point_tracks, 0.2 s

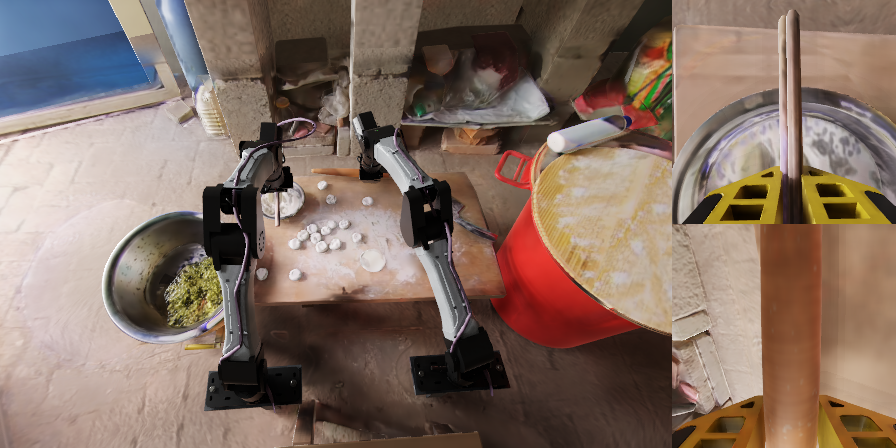R 106 -157 1077, 5 18 98, -7 98 -18, 23. L -171 -106 1018, -4 21 98, 99 -9 6, 7. Camera 852, -1 -54 -84
0: (372.5, 158.9, 0.959)
1: (370.6, 166.4, 1.081)
2: (370.0, 179.8, 1.073)
10: (271.7, 173.2, 0.900)
11: (282.2, 187.5, 1.018)
12: (272.9, 188.2, 1.017)

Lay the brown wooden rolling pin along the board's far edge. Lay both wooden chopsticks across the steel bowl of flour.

0: (373.0, 161.9, 0.969)
1: (370.7, 168.0, 1.093)
2: (369.9, 187.8, 1.077)
10: (272.0, 176.3, 0.910)
11: (286.6, 189.2, 1.029)
12: (269.7, 190.7, 1.026)
